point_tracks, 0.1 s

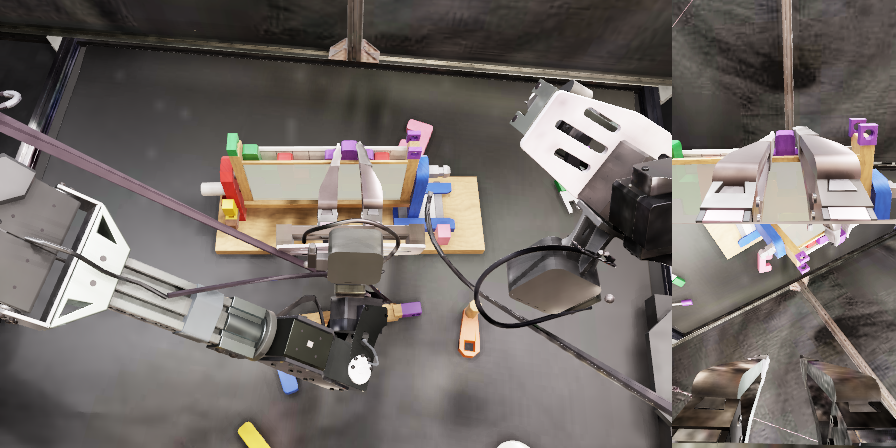R 176 -91 482, -16 -45 88, -87 -36 -34, 27. L 13 -74 627, 0 -97 23, 100 1 1, 14. Camera 699, -1 -43 -90
0: (640.6, 166.8, 0.377)
1: (571.6, 125.3, 0.490)
2: (528.9, 100.6, 0.474)
10: (348.3, 266.4, 0.600)
11: (364.4, 154.8, 0.627)
12: (332.0, 154.5, 0.627)

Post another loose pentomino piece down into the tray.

0: (640.7, 166.8, 0.377)
1: (571.8, 125.3, 0.490)
2: (529.1, 100.5, 0.474)
10: (348.4, 266.6, 0.599)
11: (370.9, 155.5, 0.628)
12: (326.2, 154.9, 0.627)
